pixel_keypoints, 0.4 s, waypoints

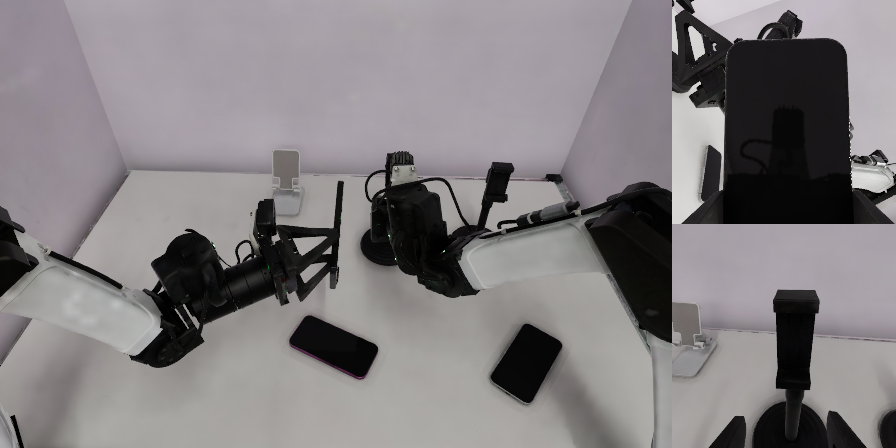R 103 -42 795, -6 -48 88, 100 -5 4, 49. L -10 36 622, 90 -36 23, 2 -50 -86, 72. Camera 676, 1 -75 -67

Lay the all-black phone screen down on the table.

R610530385532473338583492429 L412588500493520515493554485
